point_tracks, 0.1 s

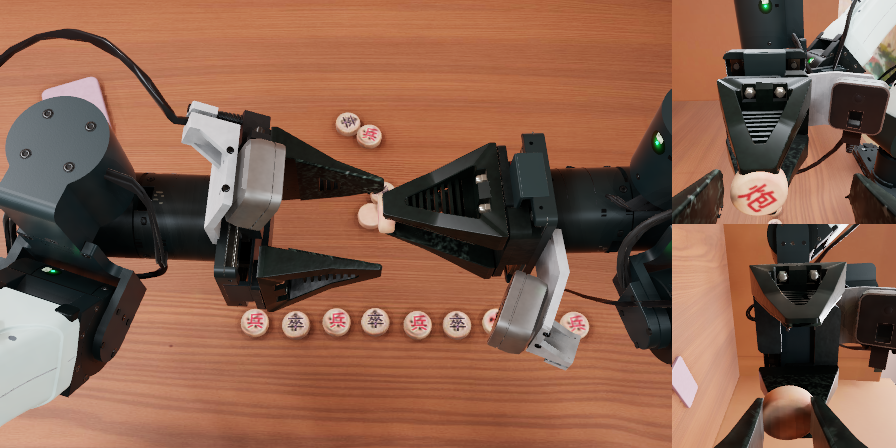R 44 -6 513, -100 3 1, -2 -43 -90, 23. L 17 0 501, 100 4 -3, -5 91 -41, 57. Camera 707, 0 -44 -90
0: (581.3, 210.3, 0.512)
1: (400.3, 229.2, 0.532)
2: (403.8, 200.7, 0.494)
10: (180.7, 217.2, 0.505)
11: (359.9, 279.8, 0.485)
12: (364.2, 172.9, 0.517)

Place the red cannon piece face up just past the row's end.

0: (581.1, 210.1, 0.512)
1: (401.0, 221.9, 0.522)
2: (402.7, 208.6, 0.504)
10: (193.7, 215.1, 0.513)
11: (374.0, 266.9, 0.495)
12: (371.1, 163.0, 0.528)
